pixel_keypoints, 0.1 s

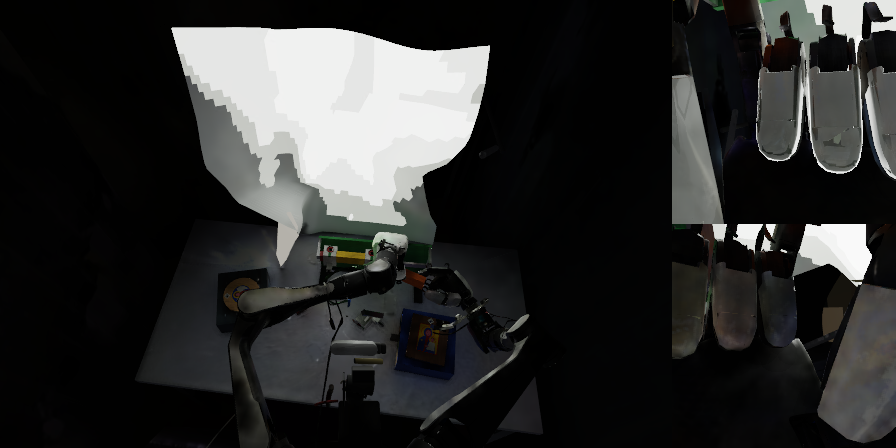R 249 167 1143, -63 -50 -59, 14 68 -72, 46, tips 43 106 70, 46 34 78, 26 76 7, 41 75 -8, 54 72 -21. L 183 134 1171, 74 47 49, 5 -76 65, 20, tips 48 -92 64, 45 -45 69, 25 -71 7, 30 -78 -18, 50 -69 -22. Camera 1288, -2 -56 -83

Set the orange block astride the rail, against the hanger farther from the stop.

R607616488584578482595615476t500504501i500497501 L534540502562561497563570508t499500500i500500500
